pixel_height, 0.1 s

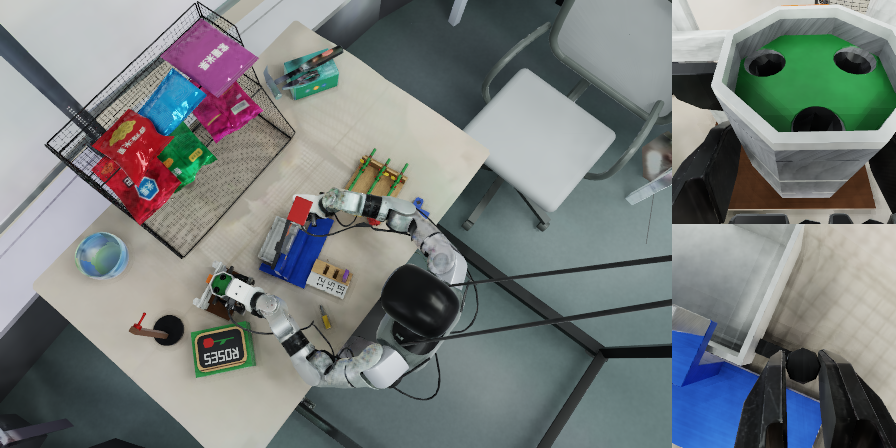R -86 1294 407, -56 83 -1, -2 0 100, 17. L -294 1259 192, -83 43 35, 40 1 92, 64. Camera 1331, 0 96 28, 100 0 0

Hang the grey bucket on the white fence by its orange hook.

R306216038500500500483 L228288068499500499482
